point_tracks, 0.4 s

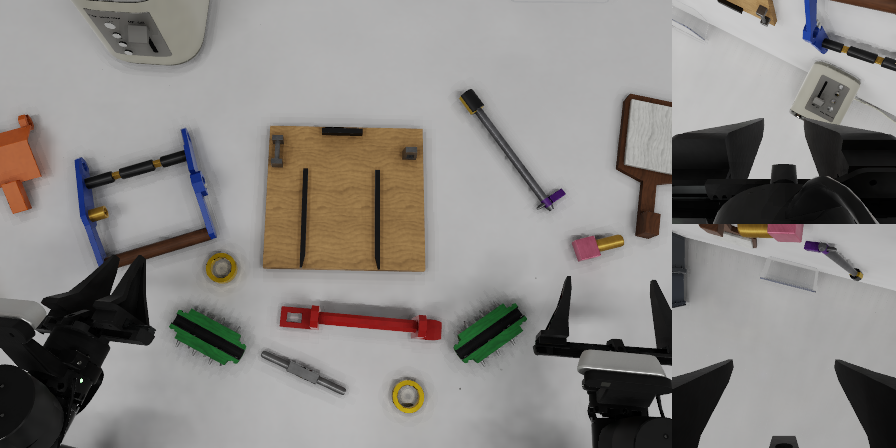R 325 76 637, 10 -94 32, -97 -3 24, 88. L -231 46 589, 26 -81 52, -89 1 46, 37. Camera 759, 0 -24 -97
0: (616.6, 393.6, 0.599)
1: (661.2, 290.6, 0.624)
2: (561.4, 285.7, 0.650)
10: (68.2, 370.6, 0.526)
11: (107.6, 265.6, 0.602)
12: (144.0, 266.9, 0.575)

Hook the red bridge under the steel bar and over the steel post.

10: (83.6, 354.3, 0.506)
11: (140.2, 266.2, 0.602)
12: (169.7, 258.2, 0.568)
